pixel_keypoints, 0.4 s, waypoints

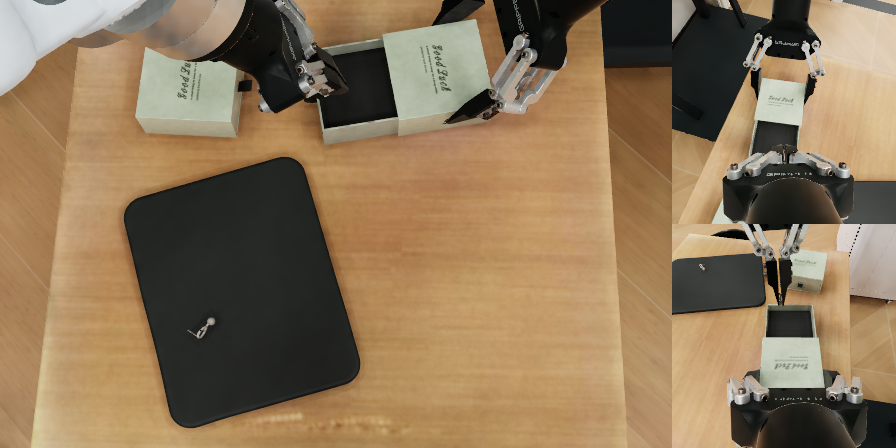R 89 -122 731, -53 32 78, -16 -95 28, 78. L 2 -106 684, 44 13 89, 30 91 -28, 5. Camera 1160, -4 -28 -96

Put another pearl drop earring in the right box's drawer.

R711164500618353501597206499 L433185528514276525506243523
